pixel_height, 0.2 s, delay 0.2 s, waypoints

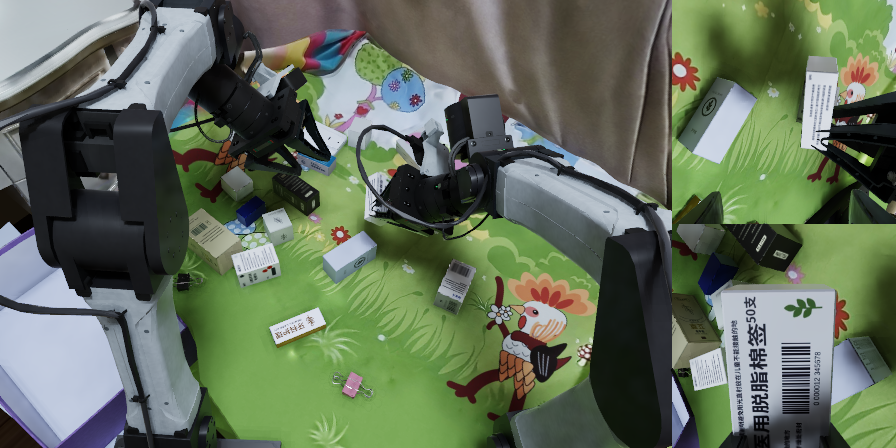R 69 563 439, -61 71 35, 78 63 6, 26. L -37 494 474, 67 74 -3, 73 -66 -15, 53. Camera 698, 0 80 60, 100 0 0

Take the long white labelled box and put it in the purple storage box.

R371218138499497506498 L317162201498500496499
